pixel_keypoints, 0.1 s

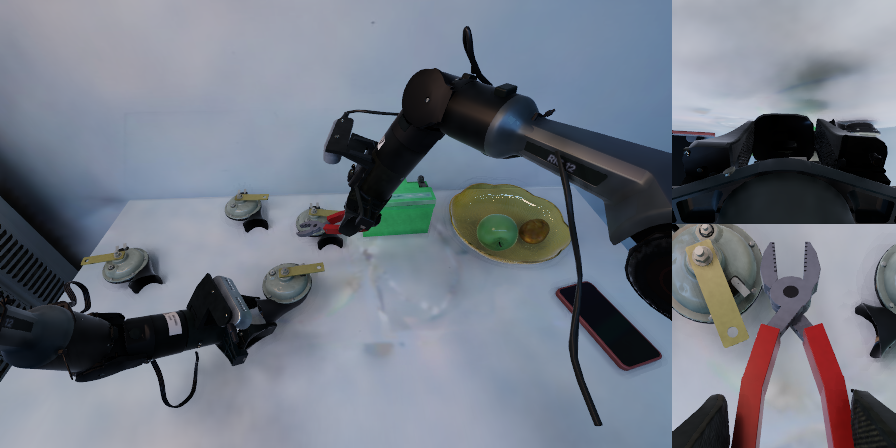R 21 -13 509, -41 57 71, 19 -71 68, 46. L -129 157 540, 69 5 72, -58 -55 60, 54. Camera 548, -4 -70 -72

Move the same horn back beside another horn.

R549412510509511509514473504 L353646492422615468430636514
